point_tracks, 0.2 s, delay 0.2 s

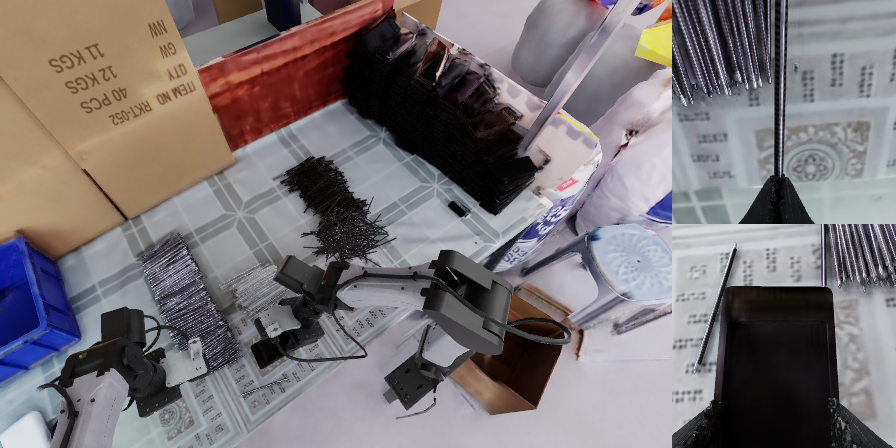R -115 257 785, -52 72 46, -52 -70 50, 51. L -332 328 714, 0 52 85, 48 75 -46, 3. Camera 861, 0 -51 -86
0: (310.3, 307.5, 0.729)
1: (291.0, 354.6, 0.767)
2: (276.8, 327.0, 0.802)
10: (143.0, 378.3, 0.611)
11: (172.2, 392.8, 0.709)
12: (169.1, 381.9, 0.719)

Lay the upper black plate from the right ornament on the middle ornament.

0: (305.0, 309.1, 0.739)
1: (282.8, 350.6, 0.784)
2: (271.9, 326.4, 0.812)
10: (143.1, 378.2, 0.612)
11: (172.0, 392.1, 0.709)
12: (169.2, 382.6, 0.719)
